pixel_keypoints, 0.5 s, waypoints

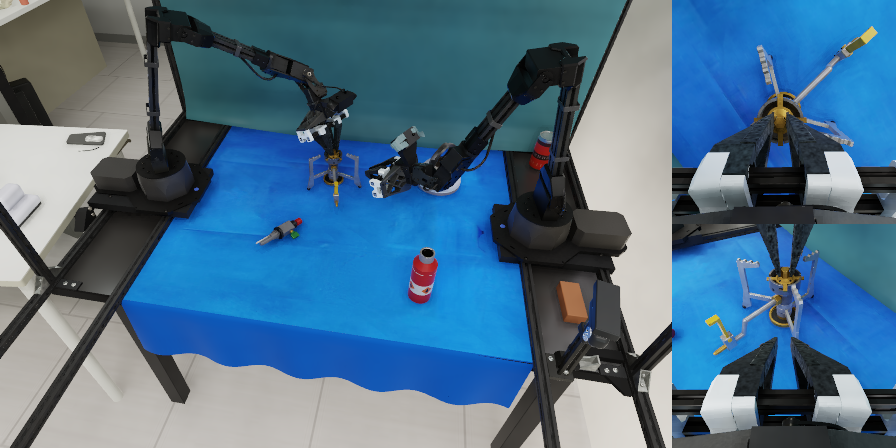R 89 -136 1130, -72 -20 67, 65 -54 53, 13. L -7 -200 1186, 36 83 44, -65 56 -52, 11. Camera 792, -1 -71 -70

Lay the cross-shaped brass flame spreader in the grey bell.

R573431500530427498539416502 L477327508494392501498387497
